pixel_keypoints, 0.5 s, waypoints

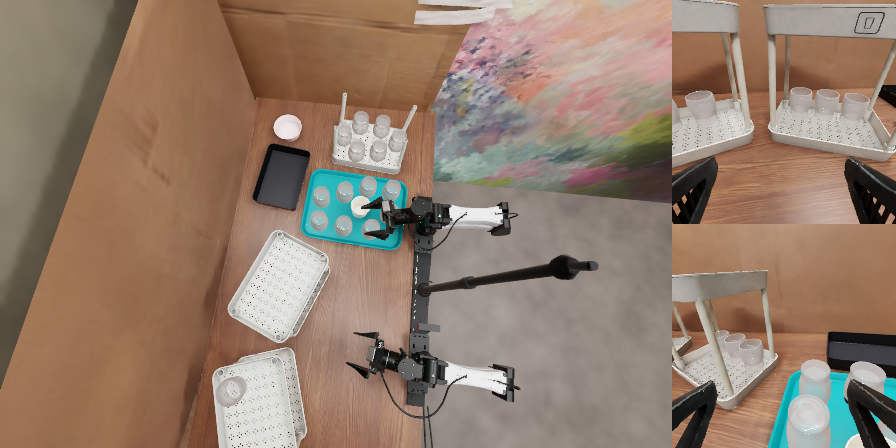R 105 -13 1154, -100 10 1, -9 -94 33, 90. L 57 402 1067, -95 -22 22, 27 -93 23, 90. Camera 1310, 0 -27 -96

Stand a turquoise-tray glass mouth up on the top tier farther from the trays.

R564485480531514500527474495
